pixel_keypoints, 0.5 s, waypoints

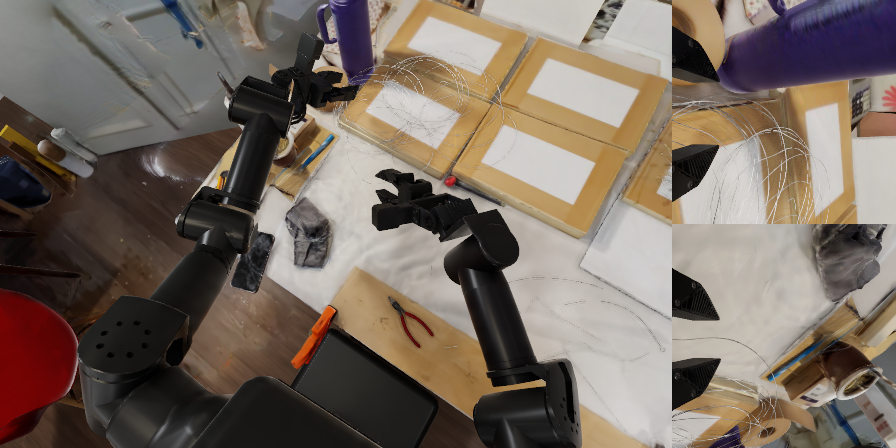R 113 -99 897, -41 -35 84, -3 -92 -40, 35. L 32 -378 985, 65 -35 68, 70 63 -34, 57. Camera 915, -16 -32 -94

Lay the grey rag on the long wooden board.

R600478435571484450559453447 L463316422506354442490290429
